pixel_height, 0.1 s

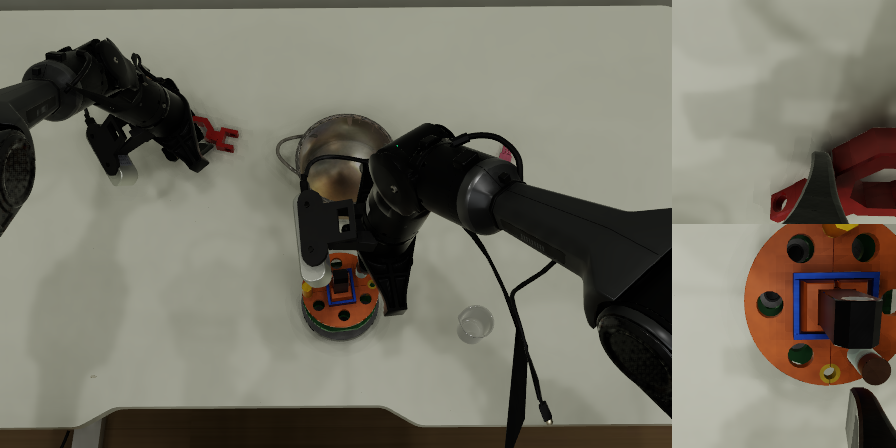R 37 764 264, -13 99 -2, -13 0 99, 23. L -189 869 474, 33 93 19, -54 2 84, 46. Camera 885, 0 93 37, 100 0 0

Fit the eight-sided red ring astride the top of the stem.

R370255121500500500499 L193131016501501500489
